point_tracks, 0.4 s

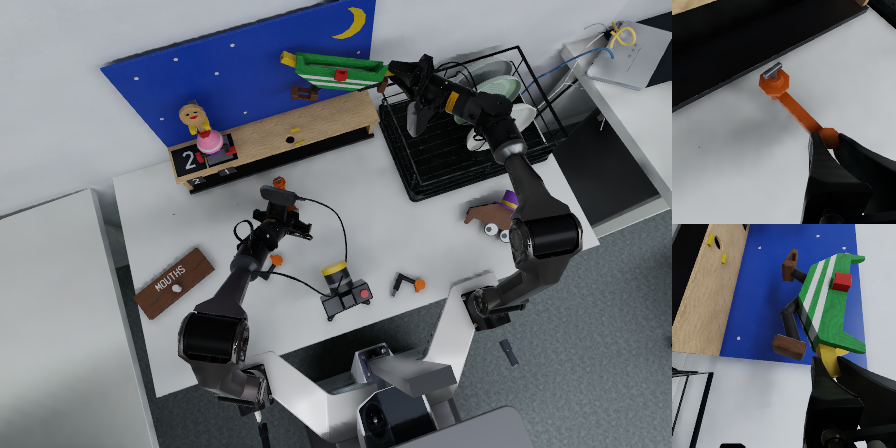R 120 -316 864, -79 -52 33, -14 -36 -92, 16. L -114 -31 1066, 21 -34 92, 96 26 -12, 20. Camera 1080, 0 -28 -96
0: (445.3, 95.2, 0.825)
1: (394.4, 77.0, 0.881)
2: (394.2, 64.9, 0.847)
10: (275.3, 228.2, 0.956)
11: (298.7, 213.9, 1.064)
12: (284.0, 209.9, 1.068)

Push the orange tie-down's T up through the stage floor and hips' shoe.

0: (429.9, 93.8, 0.869)
1: (380.4, 80.6, 0.924)
2: (378.7, 75.2, 0.905)
10: (283.5, 207.0, 0.960)
11: (304.0, 194.6, 1.068)
12: (296.9, 191.8, 1.070)
